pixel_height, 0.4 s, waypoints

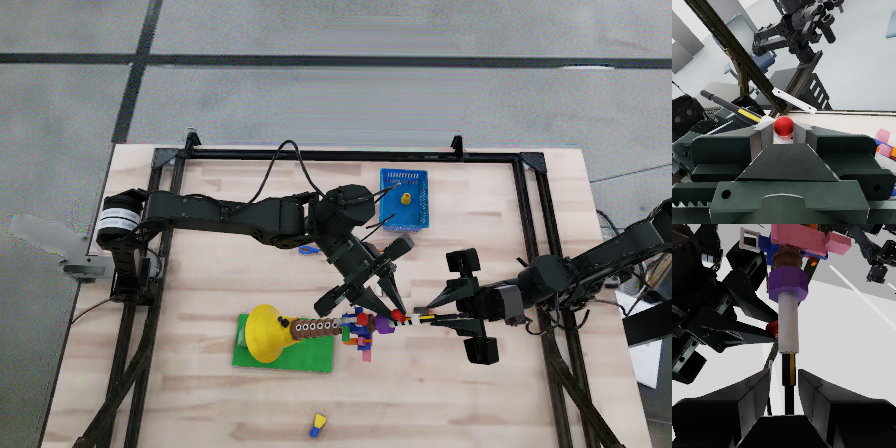R 158 750 184, -90 -34 -29, 18 32 -93, 23. L 95 750 188, 64 27 -72, -73 52 -45, 16. Camera 1045, 0 91 42, 100 0 0

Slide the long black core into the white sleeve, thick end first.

R435315295500500500501 L392312293500499501484
